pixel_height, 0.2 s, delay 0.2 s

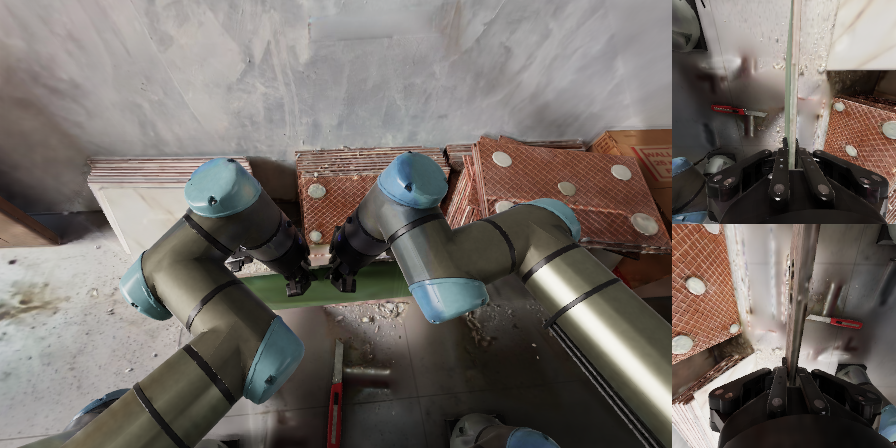R 13 583 223, -31 95 -2, 7 0 -100, 9. L -28 586 220, 31 95 3, -7 0 100, 10. Camera 869, 4 87 50, 100 -4 0

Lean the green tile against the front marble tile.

R330273286500500500516 L310274283500500500490
